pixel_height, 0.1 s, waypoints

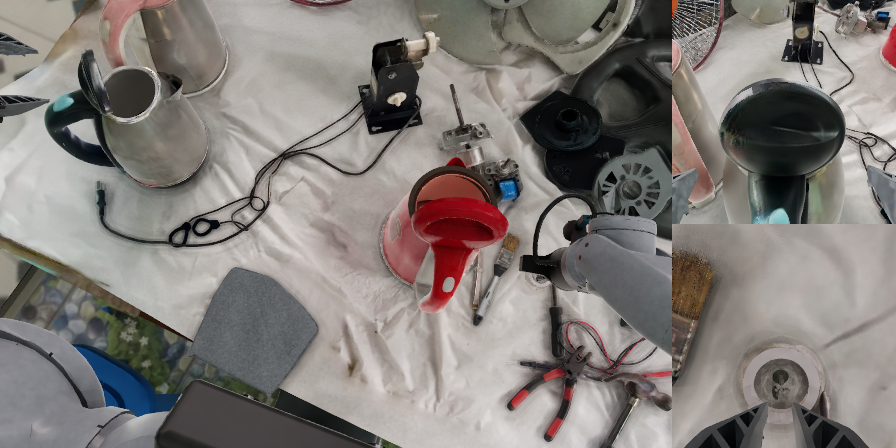R 359 902 208, 2 99 14, 99 -1 -14, 11. L -415 643 424, 74 60 30, 36 2 -93, 82. Camera 942, 0 95 31, 100 0 0

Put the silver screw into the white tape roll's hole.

R549273048500500500501 L034079299500500500501
